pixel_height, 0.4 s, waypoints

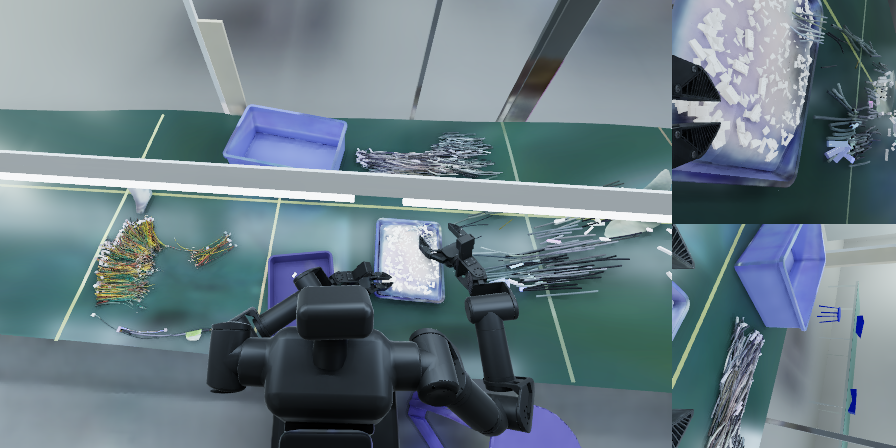R 326 1071 584, -37 30 88, 92 -5 40, 108. L 192 1285 469, 86 47 19, 21 -1 -98, 20. Camera 1345, -1 87 49, 100 1 0

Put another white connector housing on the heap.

R433228275 L387280069500501503508
